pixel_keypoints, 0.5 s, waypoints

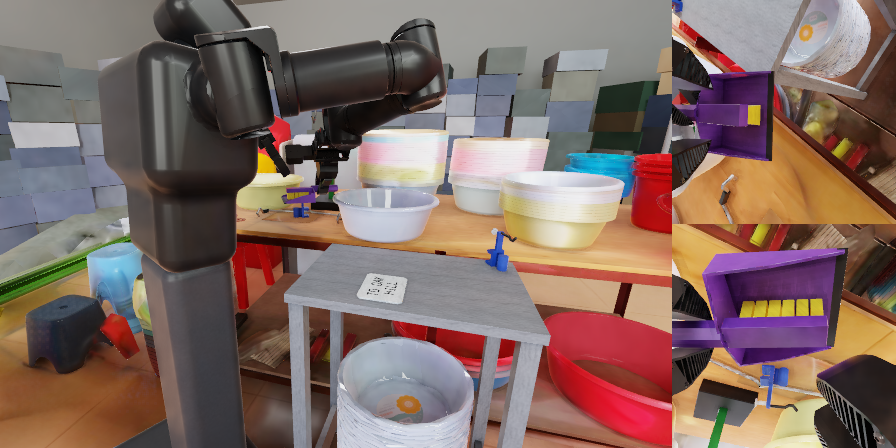R -50 -116 1078, -19 49 85, -17 -87 46, 22. L -159 -162 1036, 48 79 37, -26 -28 92, 42. Camera 360, 0 -96 -28

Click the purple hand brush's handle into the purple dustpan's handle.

R544399558537440556537433547 L428372500448421504451425496
